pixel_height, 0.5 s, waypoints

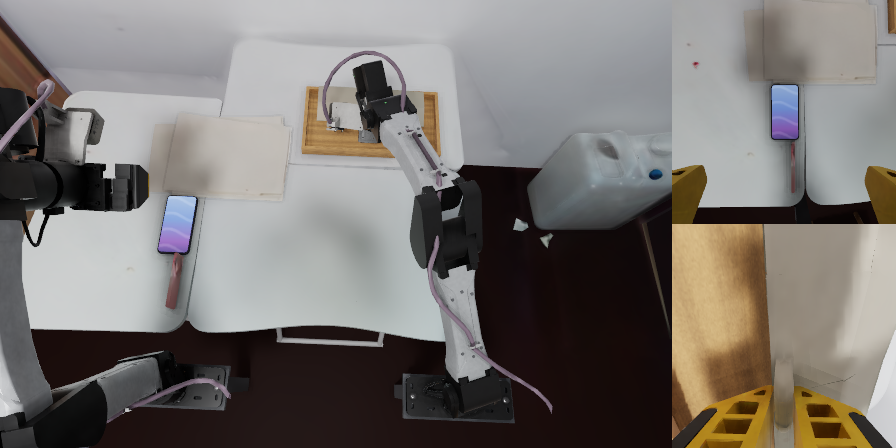R 97 819 570, 2 84 54, 5 -54 84, 8. L -336 558 276, 2 88 47, 100 0 -4, 94. Camera 879, 2 93 35, 100 -2 0

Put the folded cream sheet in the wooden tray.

R372129030495500498495 L103182321
